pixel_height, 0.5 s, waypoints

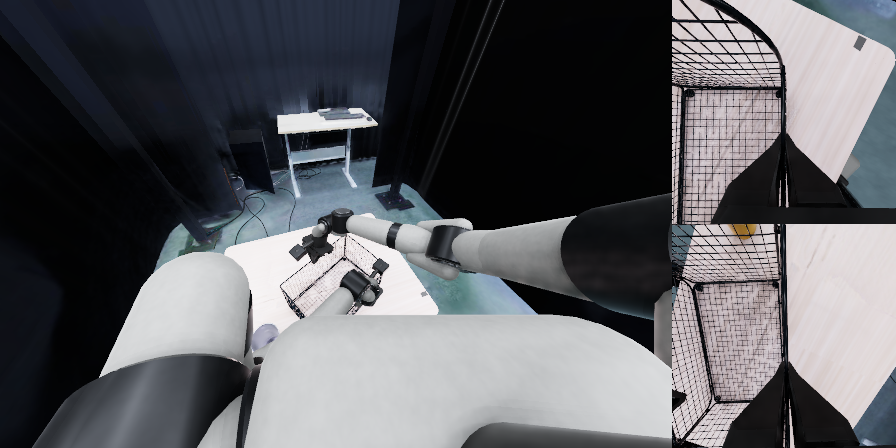R -81 601 390, -21 96 -20, -71 0 70, 3. L 122 664 306, 33 88 34, 72 0 -70, 4. Base. Camera 749, 0 72 70, 100 0 0

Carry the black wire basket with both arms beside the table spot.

R313259167499500499497 L369288100502500502496
